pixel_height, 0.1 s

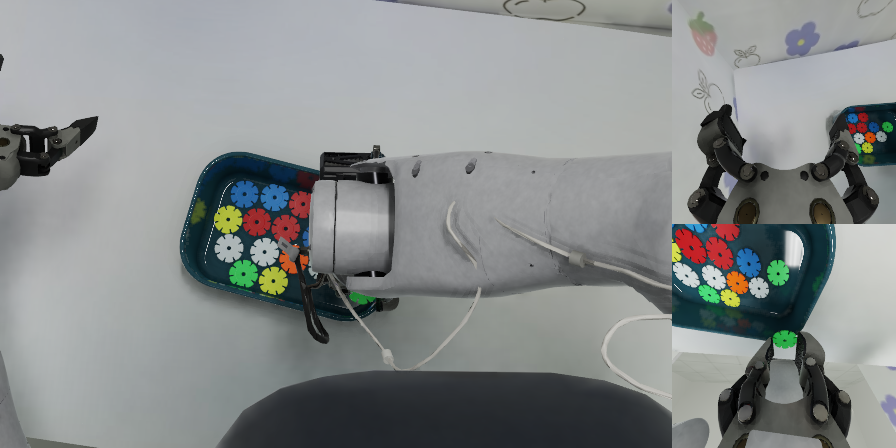R 30 914 111, -1 100 -6, 100 0 -1, 30. L -304 802 286, 25 57 78, 95 2 -32, 121. Camera 1020, 0 98 19, 100 0 0

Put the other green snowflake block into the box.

R333272105500499500489
